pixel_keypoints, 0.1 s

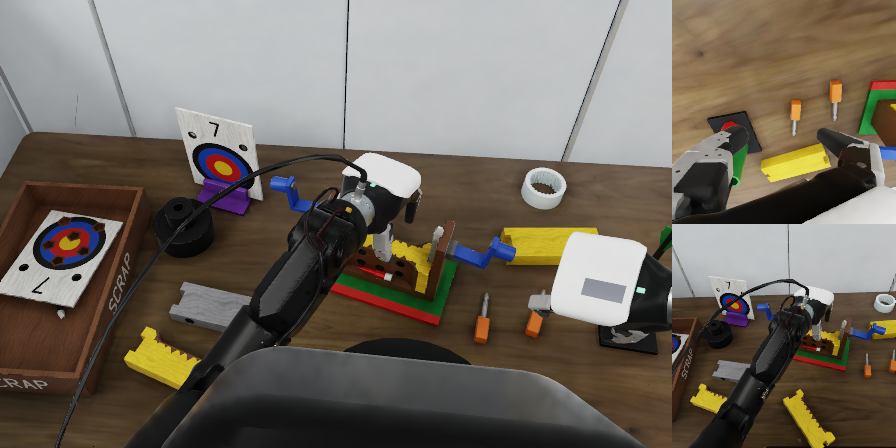R 280 114 719, 8 42 90, -92 -31 23, 59, tips -5 100 187, -5 178 181, -14 122 115, -33 124 111, -52 128 109. L 89 14 881, 25 59 77, 49 -76 43, 57, tips 10 102 184, 8 178 179, 17 123 114, 36 124 110, 55 128 108. Camera 815, 0 -61 -79

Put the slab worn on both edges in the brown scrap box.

R770594500775664499701625501t500501500i500499500m500500500r500500500 L545450517572500514549556516t500500500i500500500
